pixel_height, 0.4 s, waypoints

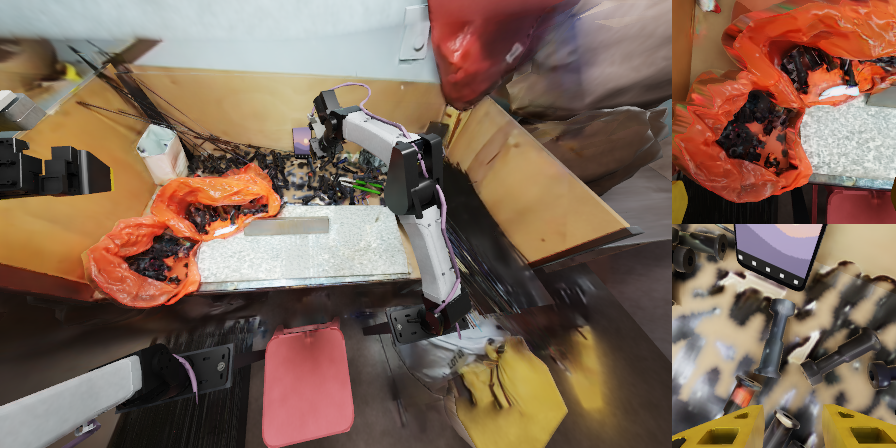R -23 455 586, -28 81 51, 86 -2 50, 27. L -391 242 196, -9 89 45, 98 0 19, 94. Camera 550, 7 85 53, 100 -8 0

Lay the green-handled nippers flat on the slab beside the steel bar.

R348163098480448441499 L065187308500500500501
